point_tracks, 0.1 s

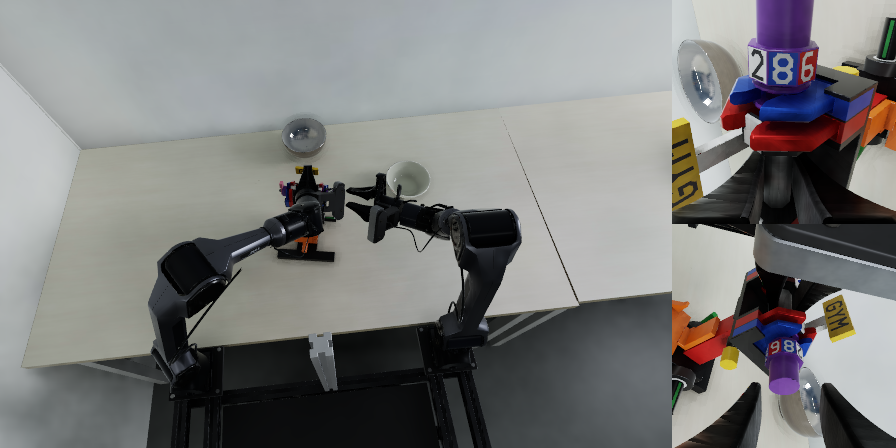R 41 -65 970, -87 -28 40, 5 -86 -50, 33. L -75 -81 994, -9 -29 95, -5 96 29, 16. Camera 998, -1 -47 -88
0: (396.4, 211.0, 0.922)
1: (351.6, 207.4, 0.983)
2: (353.0, 188.8, 0.957)
10: (307.7, 204.2, 0.880)
11: (306.8, 199.6, 0.999)
12: (307.2, 186.1, 0.989)

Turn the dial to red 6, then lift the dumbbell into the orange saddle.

0: (396.8, 211.4, 0.925)
1: (352.8, 208.2, 0.990)
2: (354.0, 189.3, 0.964)
10: (307.7, 204.2, 0.880)
11: (306.9, 196.6, 0.997)
12: (307.1, 189.1, 0.991)
